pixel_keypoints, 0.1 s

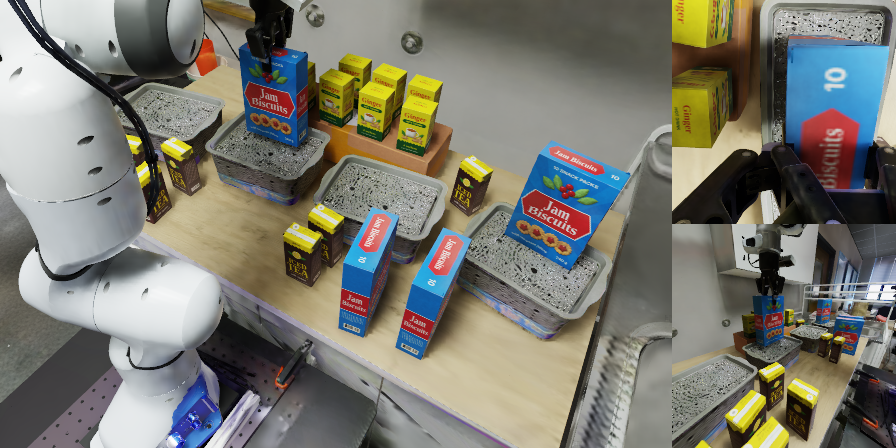R -129 -335 985, -3 67 74, -44 65 -62, 46. Camera 790, 2 -68 -73

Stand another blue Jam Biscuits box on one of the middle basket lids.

R433162504441247491435255517
